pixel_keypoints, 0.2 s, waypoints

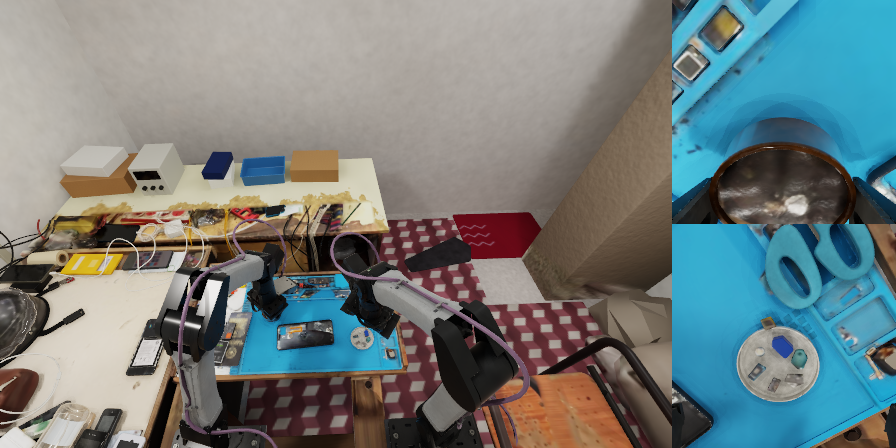R 92 266 831, 6 60 80, 83 42 -37, 90. L -202 268 928, -3 70 71, 76 48 -44, 56. Camera 888, -1 -69 -72

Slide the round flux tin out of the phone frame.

R532621514514632511547668504 L430599504443642506429621502
